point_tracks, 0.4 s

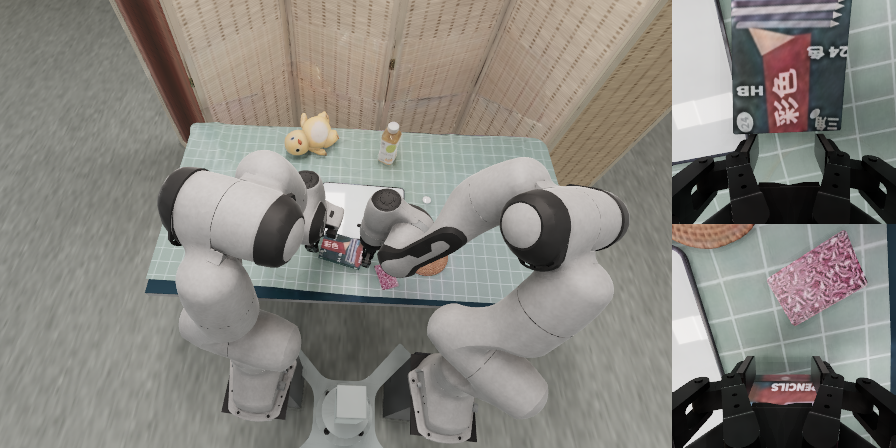R 98 96 1198, -7 47 88, -27 84 -47, 50. L -58 53 1215, 5 50 87, -27 84 -47, 50. Camera 1139, 2 -49 -87
0: (373.3, 237.9, 1.092)
1: (369.9, 245.0, 1.214)
2: (364.7, 264.6, 1.181)
10: (314.0, 221.8, 1.111)
11: (314.7, 250.3, 1.199)
12: (321.0, 231.3, 1.232)

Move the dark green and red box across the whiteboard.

0: (372.4, 237.4, 1.090)
1: (368.6, 244.6, 1.212)
2: (363.5, 264.2, 1.179)
10: (314.9, 222.8, 1.110)
11: (315.3, 251.4, 1.197)
12: (321.7, 232.4, 1.230)
